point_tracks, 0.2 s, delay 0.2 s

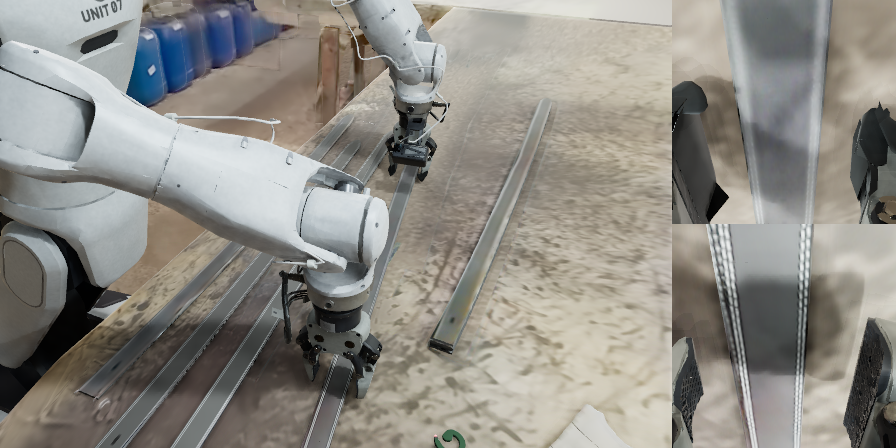R 5 208 764, 1 84 54, 96 14 -23, 65. L 159 -113 1255, 0 84 54, -96 -15 22, 56. Camera 606, 0 -84 -55
0: (338.6, 312.0, 0.699)
1: (309.1, 373.6, 0.774)
2: (370.5, 386.3, 0.754)
10: (412.6, 121.2, 1.190)
11: (391.2, 170.2, 1.264)
12: (425.7, 174.7, 1.247)

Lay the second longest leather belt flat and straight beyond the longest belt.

0: (337.9, 312.9, 0.701)
1: (308.1, 374.4, 0.776)
2: (369.4, 387.1, 0.756)
10: (412.7, 121.2, 1.190)
11: (391.2, 170.2, 1.264)
12: (426.1, 174.7, 1.247)
